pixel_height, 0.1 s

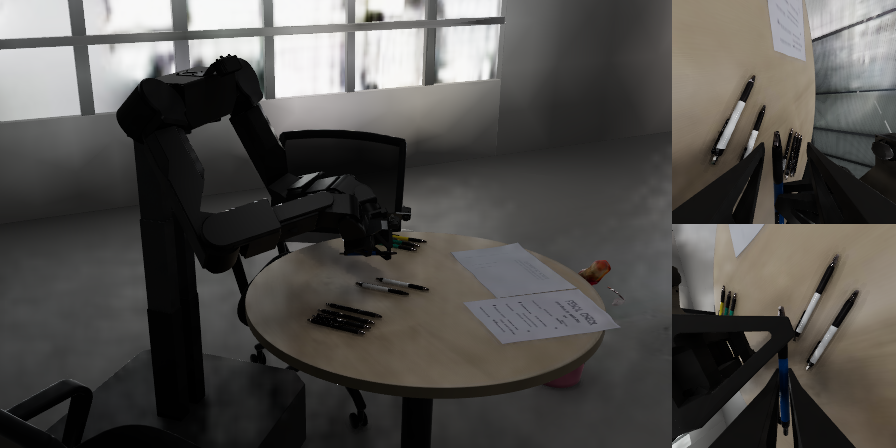R 77 702 1727, 31 79 52, 3 54 -84, 10. L 128 701 1733, 36 51 -78, 1 -84 -54, 47. Camera 797, 0 34 94, 100 0 0

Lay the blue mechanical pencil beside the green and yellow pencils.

R367251096500500500494 L387251095501500500501
